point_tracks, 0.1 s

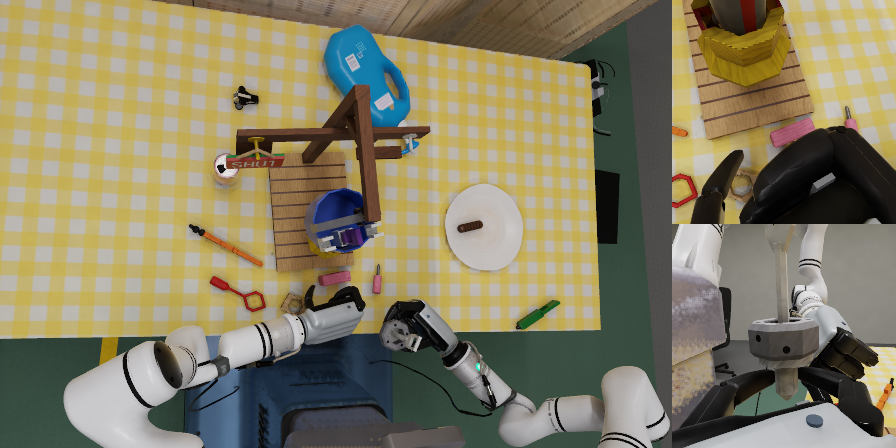R 92 200 877, -89 21 -40, -25 -97 7, 16, tips -7 81 131, -5 121 138, -14 89 85, -32 88 81, -51 93 79. L -5 134 938, -4 -41 91, 97 20 13, 70, tips 13 52 135, 14 139 143, 20 86 84, 37 87 77, 56 94 73. Camera 1032, 25 -9 -96
0: (439.5, 315.2, 0.924)
1: (388.9, 343.4, 0.876)
2: (383.8, 323.9, 0.878)
3: (-0.007, 0.081, 0.131)
4: (-0.005, 0.121, 0.138)
5: (-0.014, 0.089, 0.085)
6: (-0.032, 0.088, 0.081)
7: (-0.051, 0.093, 0.079)
10: (336.1, 330.0, 0.829)
11: (355.8, 296.8, 0.944)
12: (311.1, 288.5, 0.932)
13: (0.013, 0.052, 0.135)
14: (0.014, 0.139, 0.143)
15: (0.020, 0.086, 0.084)
16: (0.037, 0.087, 0.077)
17: (0.056, 0.094, 0.073)

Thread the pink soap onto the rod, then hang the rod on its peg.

0: (439.6, 315.2, 0.924)
1: (387.8, 339.0, 0.876)
2: (385.0, 328.2, 0.877)
3: (-0.007, 0.080, 0.131)
10: (345.7, 318.9, 0.848)
11: (360.0, 289.8, 0.968)
12: (312.5, 287.4, 0.952)
13: (0.013, 0.053, 0.135)
14: (0.015, 0.139, 0.143)
